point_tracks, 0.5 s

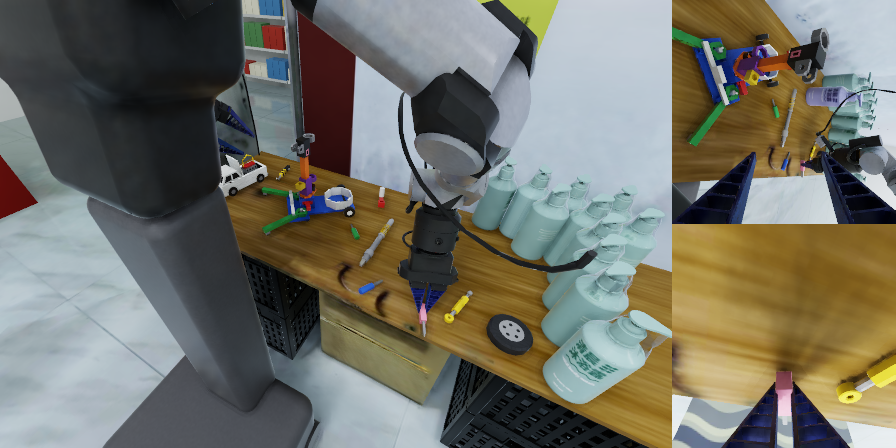R 198 194 664, -4 91 41, 99 9 -10, 13. L -225 -201 723, 79 32 53, 61 -56 -56, 59. Camera 585, 1 -77 -64
0: (431.9, 263.8, 0.615)
1: (415.1, 307.8, 0.666)
2: (429.7, 309.6, 0.662)
10: (195.2, 118.4, 0.659)
11: (252.5, 131.3, 0.701)
12: (238.8, 154.2, 0.745)

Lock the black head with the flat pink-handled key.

0: (423.2, 232.8, 0.614)
1: (406.2, 277.7, 0.669)
2: (414.9, 280.5, 0.662)
10: (195.2, 118.4, 0.659)
11: (252.7, 131.1, 0.701)
12: (238.8, 154.3, 0.745)
